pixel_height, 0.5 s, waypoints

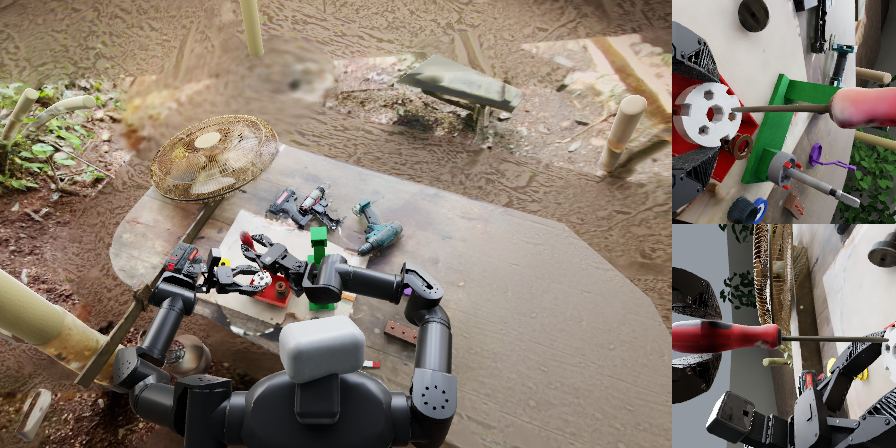R -260 1109 660, -73 31 61, -64 0 -77, 32. L -233 1298 618, 88 42 21, 33 -22 -92, 63. Camera 1357, 2 83 55, 100 -2 0

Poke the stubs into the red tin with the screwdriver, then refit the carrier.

R251244246500499500468 L263280059500500500459
